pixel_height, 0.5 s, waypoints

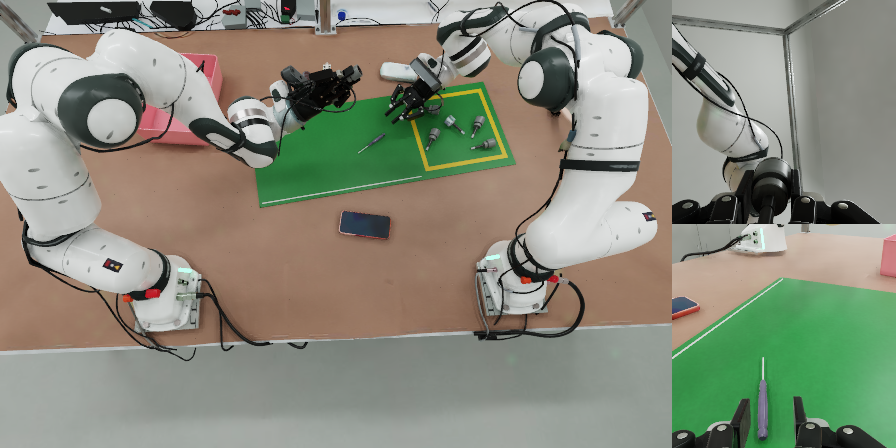R 197 945 692, -75 41 -52, -57 -2 82, 35. L 46 653 600, 82 -54 17, -53 -84 -11, 30. Camera 1018, 1 95 31, 100 -1 0

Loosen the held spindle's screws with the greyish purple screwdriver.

R394120057498493498499 L352075365500500500470
